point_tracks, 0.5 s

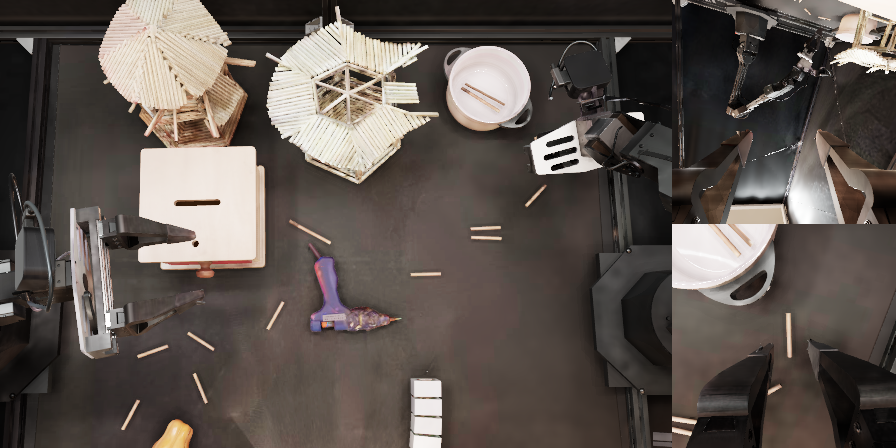R 306 -114 854, -11 -16 98, 96 -27 6, 25. L -153 43 626, 98 -17 13, -20 -91 36, 58. Camera 871, 1 -16 -99
0: (596.8, 147.1, 0.737)
1: (536.8, 147.9, 0.853)
2: (566.6, 139.6, 0.856)
10: (69.7, 286.3, 0.611)
11: (184.7, 231.0, 0.640)
12: (193.4, 301.3, 0.612)

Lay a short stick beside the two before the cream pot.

0: (591.0, 153.1, 0.750)
1: (533.7, 154.0, 0.867)
2: (563.6, 145.6, 0.869)
10: (69.8, 286.4, 0.611)
11: (184.7, 231.0, 0.640)
12: (193.4, 301.3, 0.612)
